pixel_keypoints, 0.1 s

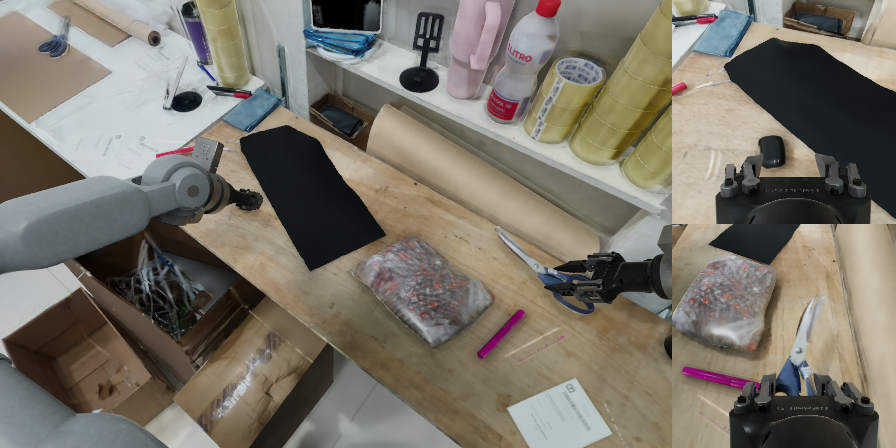R 416 103 803, -49 12 86, 59 -68 43, 45. L -196 -60 935, 17 -2 99, 95 27 -16, 63. Camera 820, 0 -55 -83

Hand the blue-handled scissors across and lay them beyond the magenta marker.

R793596530724600539728590514 L387460534427470531390459529
